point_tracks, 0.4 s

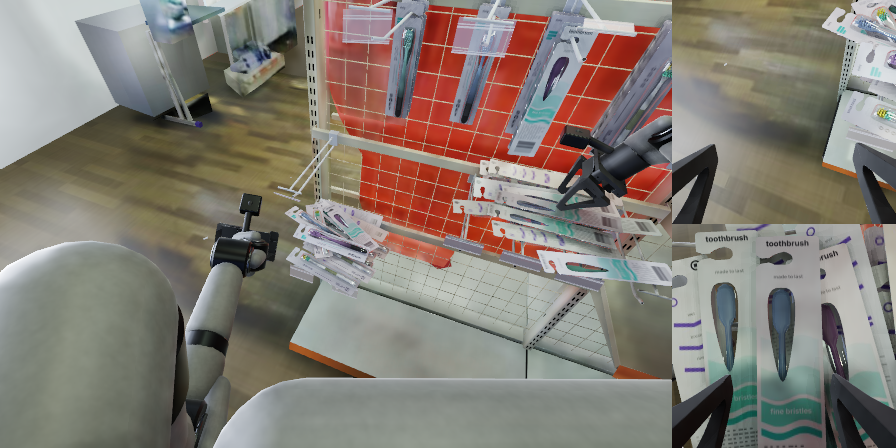R 457 -55 664, -43 50 75, 48 -57 66, 62. L -209 37 812, -11 -8 99, 98 17 13, 89. Base. Camera 1305, 0 -69 -72
0: (629.9, 157.7, 0.574)
1: (563.6, 207.7, 0.637)
2: (564.8, 186.5, 0.691)
10: (242.2, 246.3, 0.693)
11: (272.8, 242.5, 0.819)
12: (227.6, 235.3, 0.805)
base: (0.000, 0.000, 0.000)

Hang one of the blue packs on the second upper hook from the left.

0: (625.5, 159.0, 0.578)
1: (561.1, 209.9, 0.638)
2: (561.8, 188.5, 0.695)
10: (242.3, 246.4, 0.693)
11: (272.8, 242.6, 0.819)
12: (227.7, 235.4, 0.805)
